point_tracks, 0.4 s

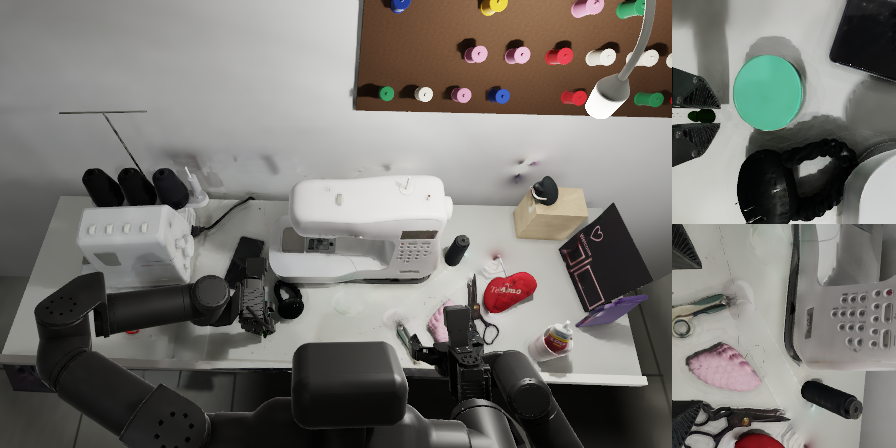R 241 254 1084, -4 -14 99, 100 -9 3, 108. L -185 272 1205, -1 45 89, 100 -4 4, 15. Camera 1243, 1 -46 -89
0: (455.0, 354.8, 0.965)
1: (412.6, 335.9, 1.082)
2: (467.1, 330.6, 1.086)
10: (258.3, 316.5, 1.098)
11: (271.3, 329.1, 1.206)
12: (257.7, 329.7, 1.204)

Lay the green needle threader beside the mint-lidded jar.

10: (255.1, 319.0, 1.113)
11: (265.3, 331.5, 1.220)
12: (257.6, 331.9, 1.220)
